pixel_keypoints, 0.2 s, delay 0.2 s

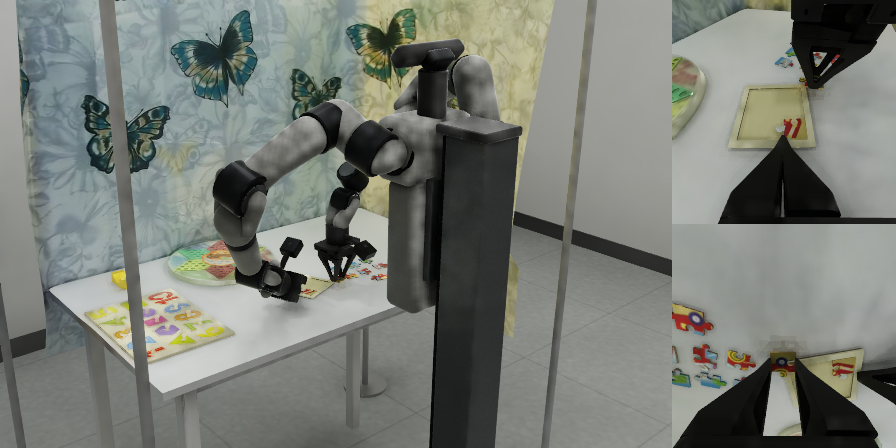R 4 127 1963, 1 94 35, -67 26 -69, 27. L -91 159 1907, 41 24 88, 87 20 -46, 0. Camera 818, 0 -94 -34

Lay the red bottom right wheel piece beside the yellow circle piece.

R519508506525572503512578508 L440594497466612496459610497
